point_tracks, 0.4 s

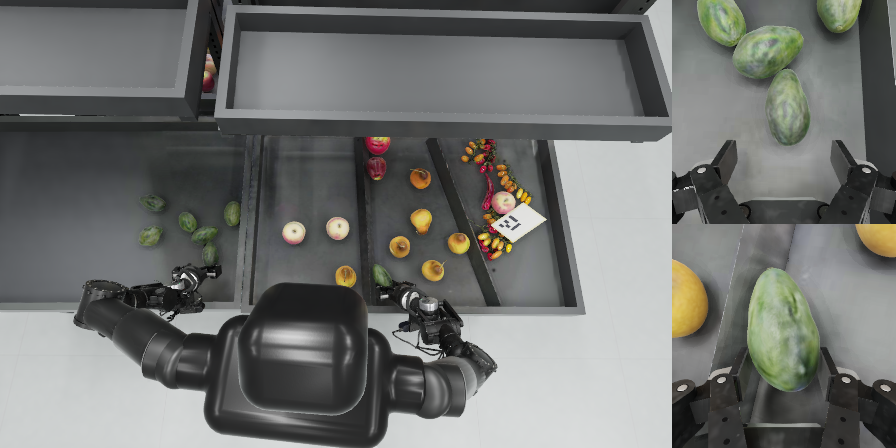R 173 213 1375, -36 -15 92, 93 -15 34, 56. L -452 142 1337, -3 -20 98, 100 -3 3, 83. Camera 1406, 2 -31 -95
0: (403.0, 295.8, 1.265)
1: (375.6, 287.0, 1.362)
2: (394.7, 282.7, 1.388)
10: (192.0, 277.3, 1.219)
11: (218.7, 265.0, 1.338)
12: (188.1, 266.0, 1.335)

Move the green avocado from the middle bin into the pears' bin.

0: (402.7, 295.7, 1.264)
1: (373.4, 287.3, 1.360)
2: (396.6, 282.1, 1.390)
10: (195.4, 273.6, 1.249)
11: (221.1, 261.9, 1.368)
12: (191.3, 262.9, 1.365)
